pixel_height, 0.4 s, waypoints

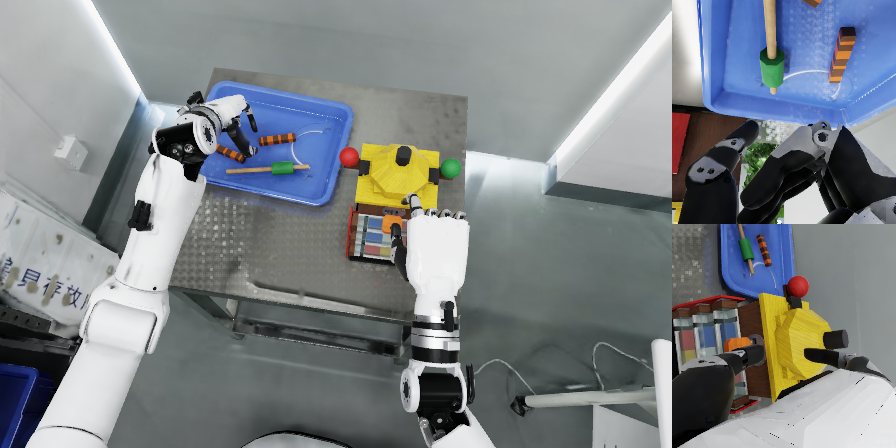R 92 583 273, -29 50 81, 21 -80 57, 33, tips -5 109 213, -5 159 205, -15 117 145, -33 120 143, -51 125 142. L -158 691 485, 70 71 7, -10 0 100, 37, tips 86 96 177, 88 163 182, 74 120 126, 90 120 117, 107 125 111. Camera 799, 0 91 41, 100 0 0

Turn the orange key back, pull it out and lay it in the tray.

R390256143528511473506t500500500 L255138108500500500504t500501500i500500500
